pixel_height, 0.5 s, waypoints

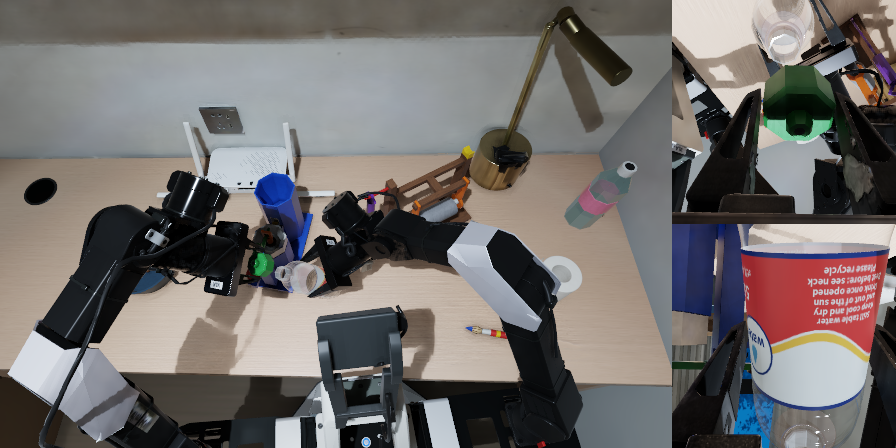R -92 741 269, -74 65 -20, 31 7 -95, 61. L -157 590 241, 40 89 22, 16 -31 94, 36. Camera 851, -4 88 46, 100 5 0

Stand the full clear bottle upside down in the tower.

R307276120502500503479 L256264261500500500480
